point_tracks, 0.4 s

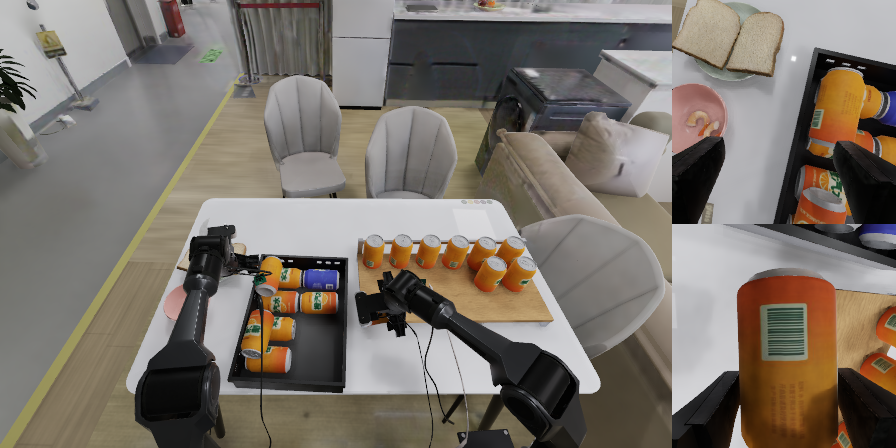R 139 221 826, 2 42 91, -15 -90 42, 66. L -270 120 824, -11 32 94, 99 -8 14, 83. Camera 895, 1 -70 -71
0: (396.5, 299.5, 0.717)
1: (393.0, 325.6, 0.809)
2: (385.8, 292.5, 0.844)
10: (221.6, 260.5, 0.711)
11: (252.4, 268.1, 0.831)
12: (211.4, 272.2, 0.816)

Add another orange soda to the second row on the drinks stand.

0: (410.2, 293.9, 0.749)
1: (418.5, 304.4, 0.850)
2: (411.4, 288.8, 0.866)
10: (242.4, 247.0, 0.755)
11: (272.0, 260.2, 0.868)
12: (233.9, 260.2, 0.864)
